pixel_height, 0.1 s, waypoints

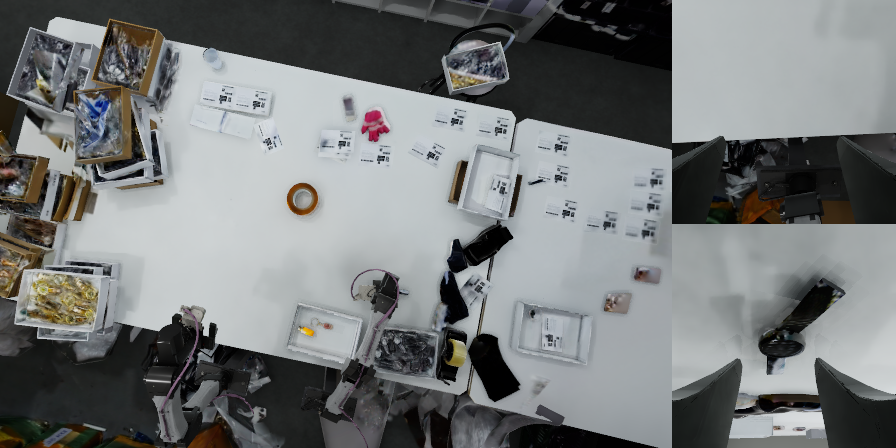R 243 1477 -206, 23 97 1, 1 -1 100, 57. L -453 1196 -281, 13 88 46, 97 -1 -25, 87. Camera 1503, 0 100 5, 100 0 0

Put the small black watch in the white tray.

R393292009498499503501 L203326307500500500500
